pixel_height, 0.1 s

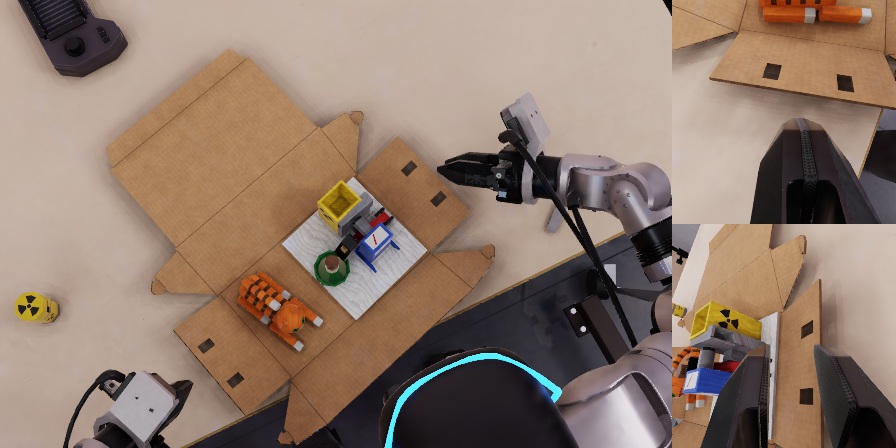R 138 851 260, -88 40 23, 46 73 50, 26. L -173 862 0, 46 70 55, 77 -1 -64, 0. Camera 918, 0 98 22, 100 0 0

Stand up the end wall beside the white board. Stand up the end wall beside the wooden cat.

R453167061496506505501 L184388057500500500500
